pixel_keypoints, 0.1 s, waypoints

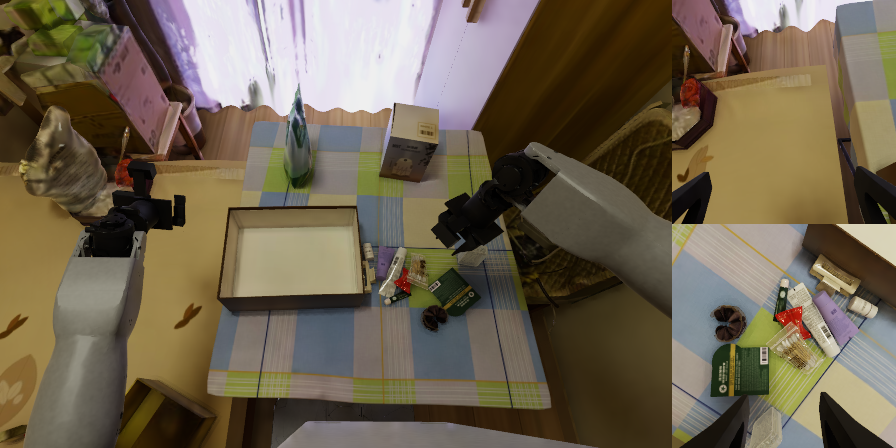R 232 39 682, -28 59 76, -56 -74 36, 43. L -395 -57 753, -9 -40 91, 99 10 14, 89. Base. Head 0 62. Camera 860, 2 -47 -88

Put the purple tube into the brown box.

R630484533611554530587520527 L303493500350467499303459501 B500500501
